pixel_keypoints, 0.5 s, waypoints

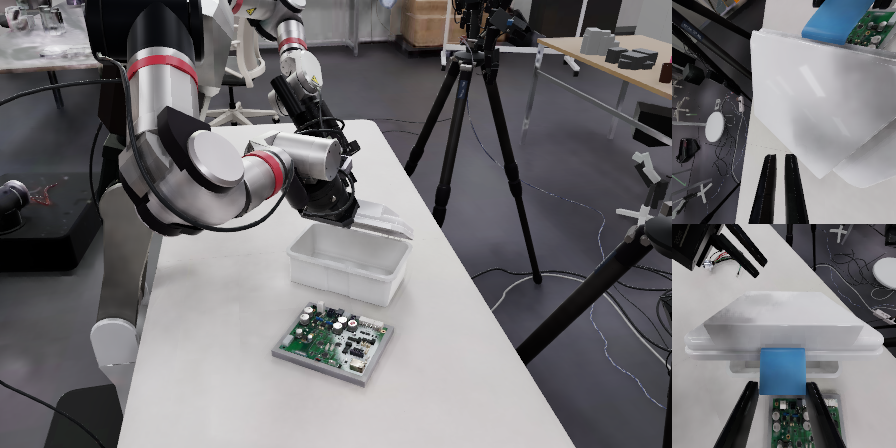R -3 -7 1081, 24 43 87, 91 22 -36, 47. L 30 -99 1238, 51 86 1, -86 51 4, 6. Camera 749, 0 -86 -51

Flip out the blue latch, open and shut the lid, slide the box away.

R487430510490470508516479511 L483363507503435510515424512
